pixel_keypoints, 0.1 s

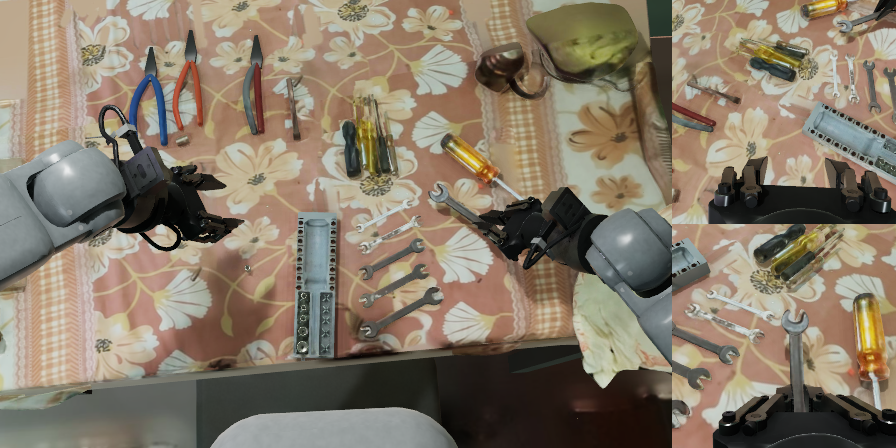R 218 -4 1164, -43 -10 89, 60 -77 21, 13. L -144 -26 1038, 45 -1 90, 47 85 -22, 57. Camera 1167, 0 -25 -97

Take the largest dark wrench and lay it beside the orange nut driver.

R694509500639504501646489499 L339469500408509500381433500
